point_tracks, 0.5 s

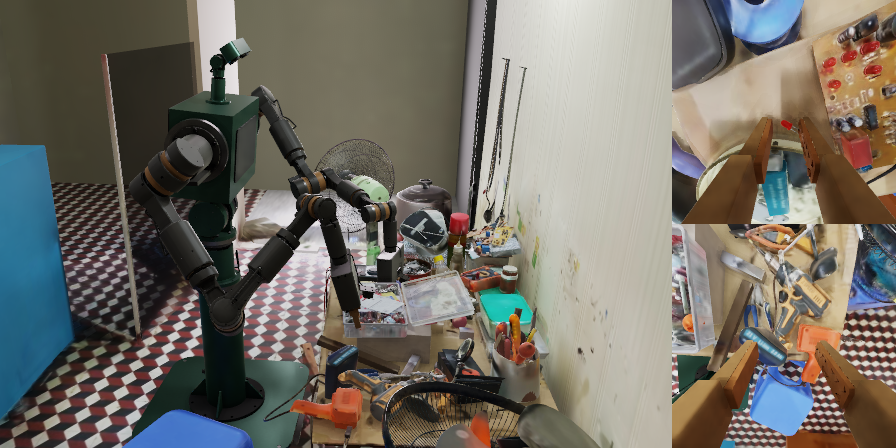R 48 219 1507, 26 91 33, 2 34 -94, 39. L 171 220 1993, 5 95 32, -37 32 -87, 18. Camera 939, 0 -94 -34
0: (343.6, 272.6, 1.467)
1: (356.1, 312.0, 1.534)
2: (357.4, 324.2, 1.479)
10: (390.7, 259.1, 1.954)
11: (389.6, 297.8, 1.976)
12: (393.3, 292.7, 2.009)

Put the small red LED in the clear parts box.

0: (343.6, 272.6, 1.467)
1: (356.1, 312.1, 1.534)
2: (357.3, 324.2, 1.478)
10: (390.6, 261.6, 1.953)
11: (390.4, 299.0, 1.983)
12: (392.3, 296.3, 2.000)
